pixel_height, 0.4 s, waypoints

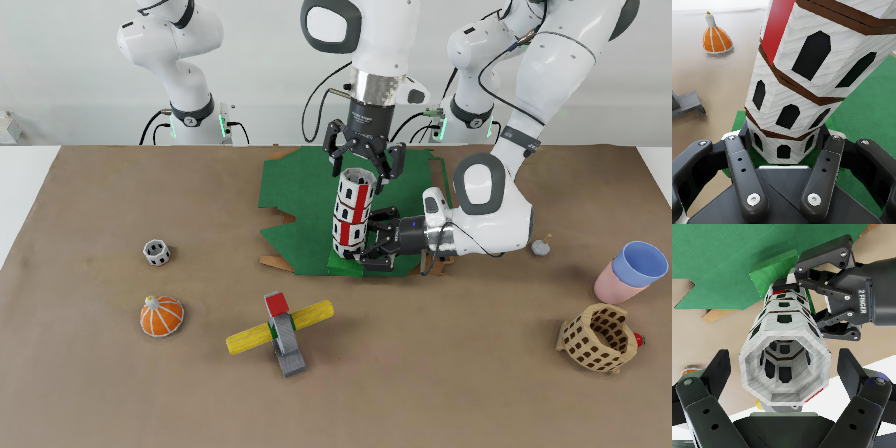R 52 636 545, -12 94 -32, 85 -6 -52, 87. L 45 773 506, -89 42 16, 17 -1 99, 64. Camera 878, 2 81 58, 100 -2 0

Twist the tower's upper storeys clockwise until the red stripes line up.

R357186239501498500496 L350242105500500500460
